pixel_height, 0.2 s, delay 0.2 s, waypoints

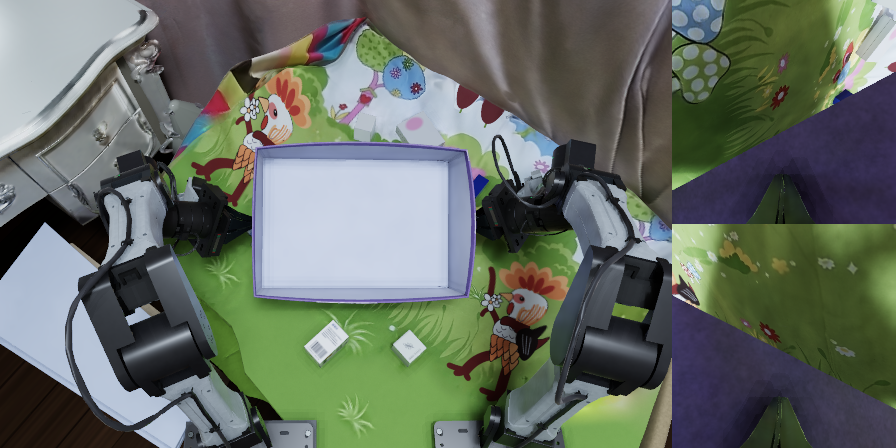R 211 815 382, -70 67 23, 41 65 -64, 0. L -151 802 375, 73 63 26, 37 -68 63, 0. Camera 928, -1 91 42, 100 1 0

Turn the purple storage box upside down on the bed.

R465195192576461507500 L260197192578538498500
